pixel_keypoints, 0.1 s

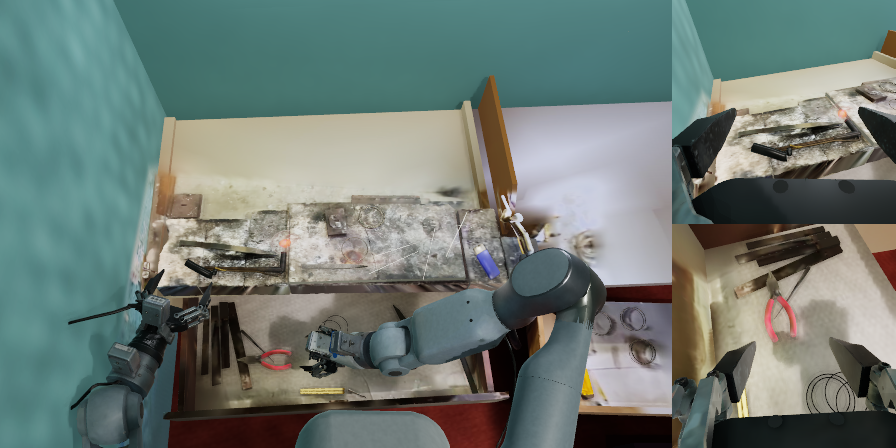R -73 302 1297, -63 19 75, 16 -92 37, 68. L -295 104 1099, 26 -72 64, 96 24 -12, 101. Camera 1190, -1 -45 -89

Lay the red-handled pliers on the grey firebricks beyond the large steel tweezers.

R489694518456727516462667517
